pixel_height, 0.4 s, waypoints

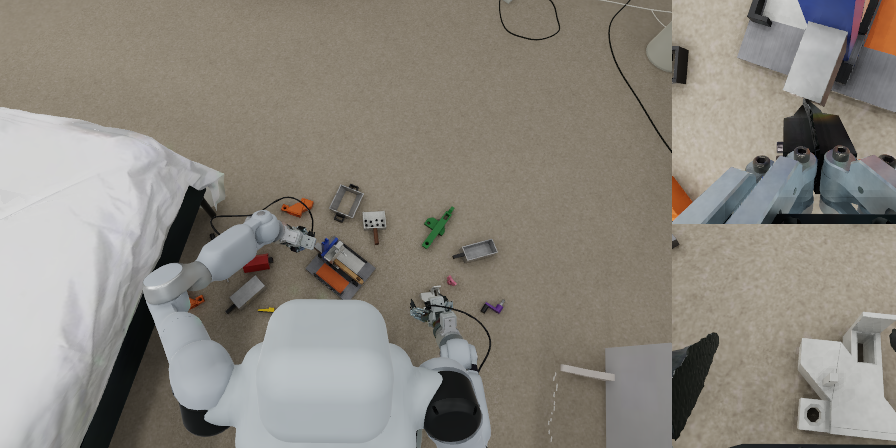R 310 1407 243, -13 70 70, 98 0 18, 100. L -79 1423 436, 49 87 8, -31 26 -92, 0. Camera 1495, 0 94 34, 100 0 0

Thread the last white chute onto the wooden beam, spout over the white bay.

R432301084500507499501 L314245071500500500501
